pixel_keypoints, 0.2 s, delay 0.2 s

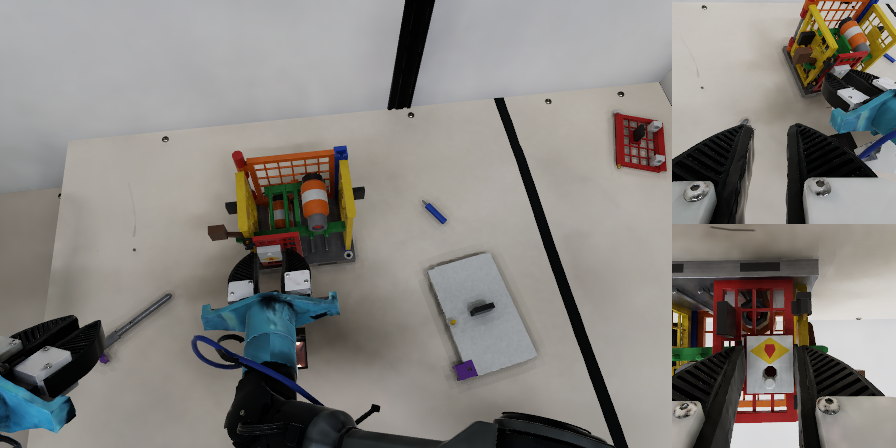R -90 52 643, -10 -59 80, -99 10 -5, 32. L -266 112 484, 36 -37 86, 93 11 -34, 19. Camera 686, 0 -42 -91

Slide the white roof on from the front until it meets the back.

R435658503460555503411562502 L134785500262667498230656502
